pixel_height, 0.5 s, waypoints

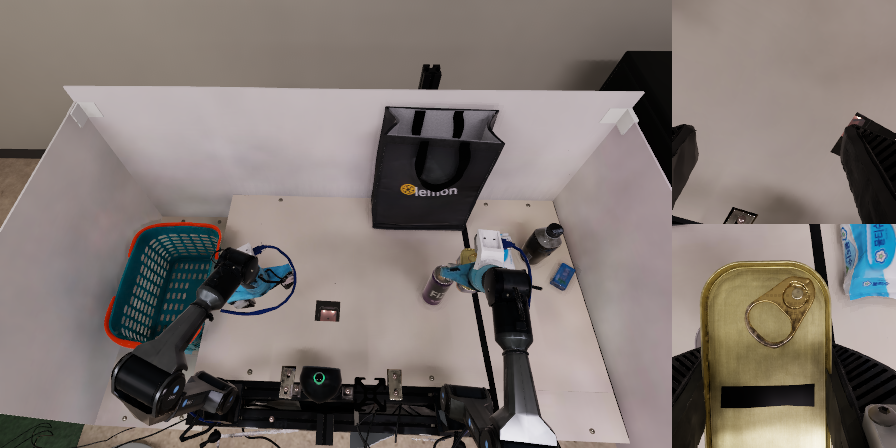R 306 822 372, 7 86 50, 99 -1 -12, 52. L -187 926 362, 9 99 14, 89 -15 42, 83. Camera 1198, -1 85 53, 100 1 0

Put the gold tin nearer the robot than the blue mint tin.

R527310336496544499459 L269293273500500500501
